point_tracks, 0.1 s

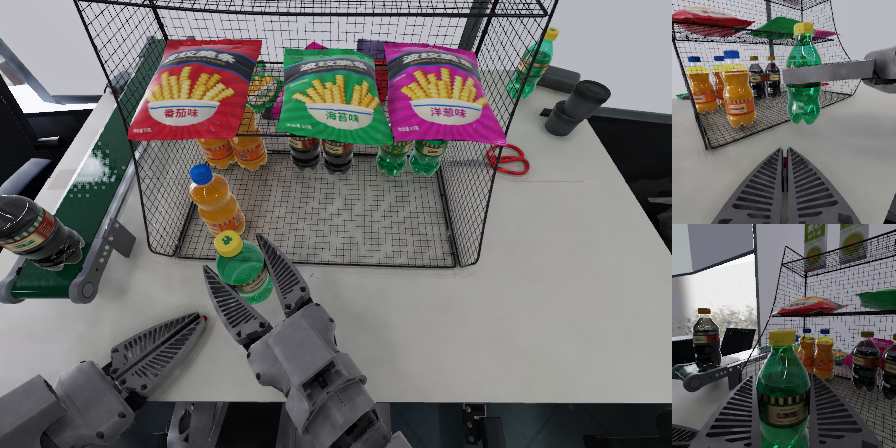R -131 48 416, -61 -64 47, 79 -51 33, 68. L -212 149 464, 62 -49 61, 77 55 -34, 5. Camera 494, 0 -53 -85
0: (285.8, 331.5, 0.359)
1: (207.5, 278.4, 0.401)
2: (266.5, 242.2, 0.430)
10: (108.0, 389.5, 0.391)
11: (198.9, 329.1, 0.460)
12: (188.7, 318.3, 0.469)

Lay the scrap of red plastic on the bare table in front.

0: (274.6, 334.7, 0.355)
1: (196.5, 283.0, 0.397)
2: (250.8, 246.9, 0.425)
10: (112.1, 389.6, 0.396)
11: (200.4, 328.9, 0.466)
12: (192.3, 320.1, 0.472)
